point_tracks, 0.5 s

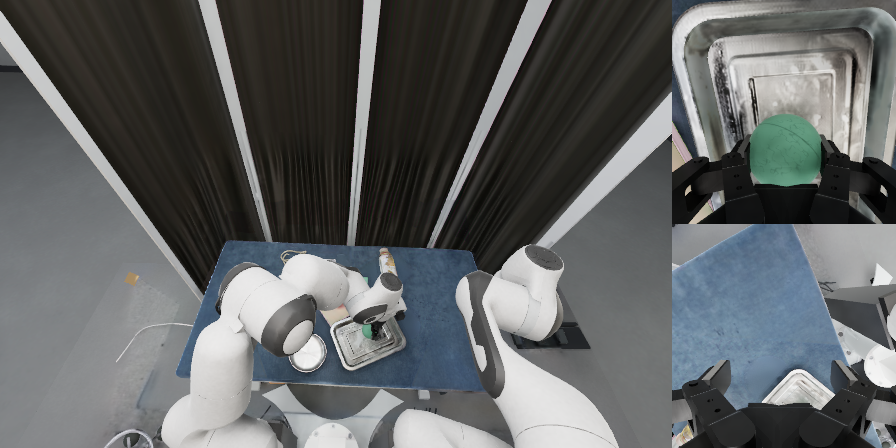R 404 271 828, -1 63 77, -47 68 -56, 85. L 130 396 1101, -10 69 72, 30 71 -64, 50. Camera 1133, 1 -64 -77
0: (497.5, 301.9, 0.735)
1: (482.4, 304.4, 0.858)
2: (475.2, 336.7, 0.799)
10: (377.1, 314.4, 1.015)
11: (374.3, 338.2, 1.079)
12: (367.3, 320.8, 1.124)

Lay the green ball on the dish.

0: (497.6, 301.8, 0.735)
1: (482.5, 304.4, 0.858)
2: (475.3, 336.6, 0.799)
10: (364.8, 312.1, 0.964)
11: (361.2, 332.1, 1.040)
12: (357.9, 324.6, 1.059)
